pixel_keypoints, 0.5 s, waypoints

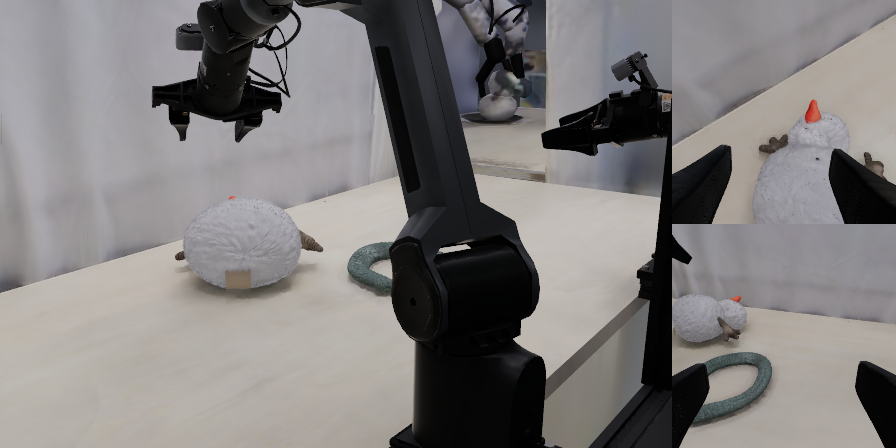R 318 -132 1107, -86 9 51, 47 -29 84, 100. L -170 -128 1065, -25 45 86, 96 1 28, 67. Camera 370, 0 -97 -26

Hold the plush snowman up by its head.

L400375595428445580374449592
